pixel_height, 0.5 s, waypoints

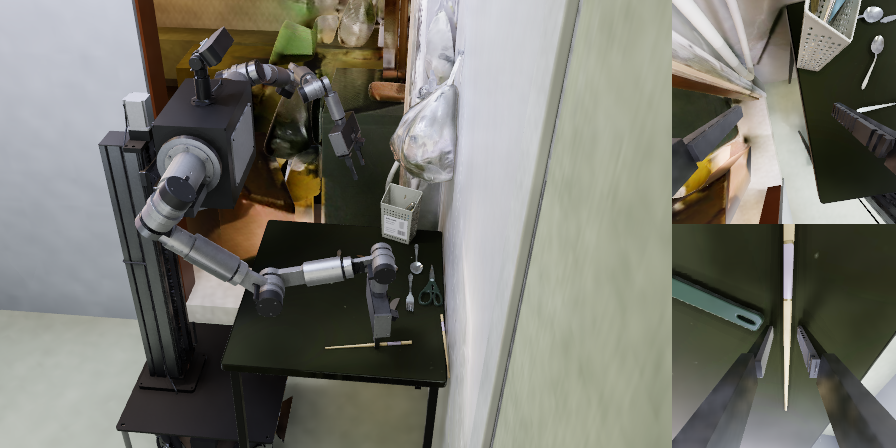R 109 1306 1346, -1 100 4, 8 4 -100, 25. L 75 1128 1973, 34 94 -8, -27 1 -96, 91. Camera 1322, 0 56 83, 100 0 0

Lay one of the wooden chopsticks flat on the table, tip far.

R376341014500500500475 L359169194500500500501
